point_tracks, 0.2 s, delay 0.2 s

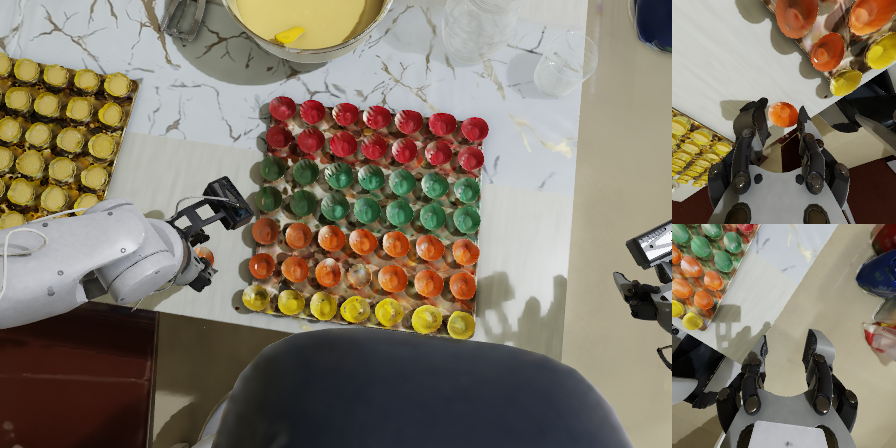R 402 61 832, -21 -39 90, 90 -44 2, 52. L -200 54 920, 13 10 99, 61 78 -16, 37. Camera 980, 0 -20 -98
0: (703.1, 316.4, 0.724)
1: (613.0, 281.4, 0.832)
2: (660.8, 257.9, 0.833)
10: (169.3, 257.0, 0.802)
11: (212.0, 275.9, 0.916)
12: (189.9, 245.8, 0.925)

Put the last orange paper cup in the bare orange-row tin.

0: (703.1, 316.5, 0.724)
1: (613.1, 281.6, 0.832)
2: (660.9, 258.0, 0.833)
10: (238.1, 260.8, 0.793)
11: (273.1, 278.9, 0.907)
12: (250.7, 248.8, 0.915)
